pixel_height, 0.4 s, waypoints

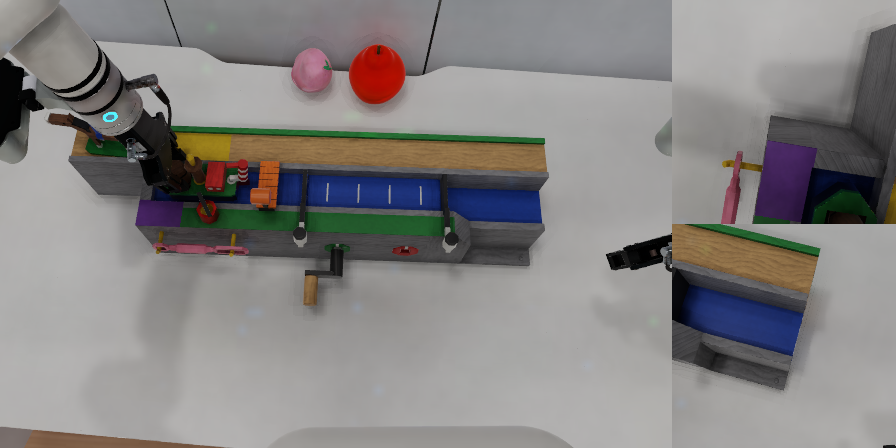R 329 601 209, -6 98 20, 96 0 28, 39. L -196 637 332, 18 98 3, -17 0 99, 37. Camera 771, 0 93 38, 100 0 0

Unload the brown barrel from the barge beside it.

R637254170500500500501 L177169134500500501475
